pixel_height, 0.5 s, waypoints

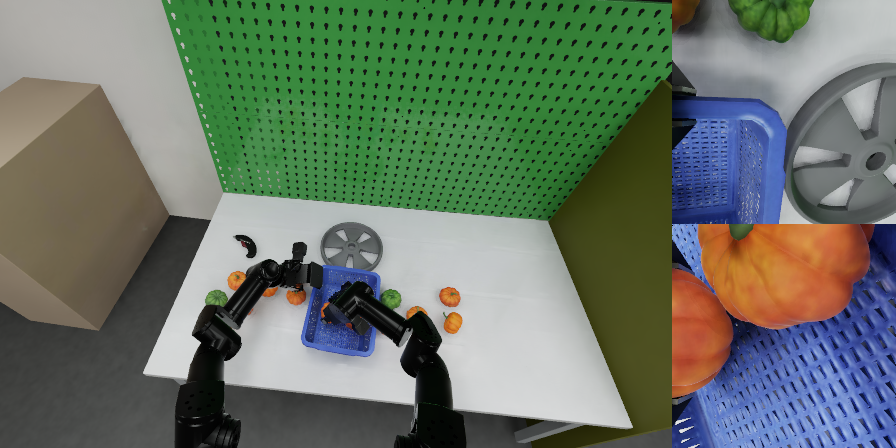R 11 1242 583, -31 91 27, -64 0 -77, 77. L -49 1176 683, 44 86 27, 90 -41 -16, 16. Camera 1280, 2 76 64, 100 -3 0

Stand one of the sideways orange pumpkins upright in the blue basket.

R329314031499500500460 L316282104500500500484
